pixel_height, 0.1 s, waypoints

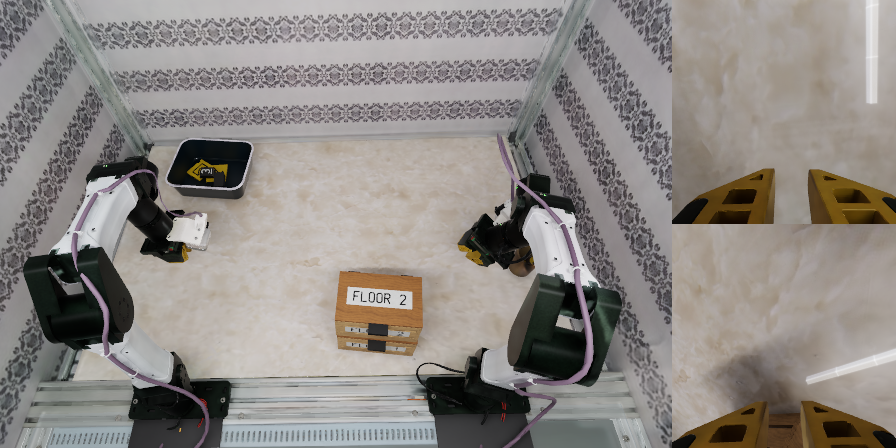R 263 770 442, -40 88 25, 70 47 -53, 13. L -355 760 443, 21 98 -3, -10 -1 -100, 14. Camera 893, -2 83 56, 100 3 0

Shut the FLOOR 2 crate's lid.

R467247134505499500499 L185252134500500500499
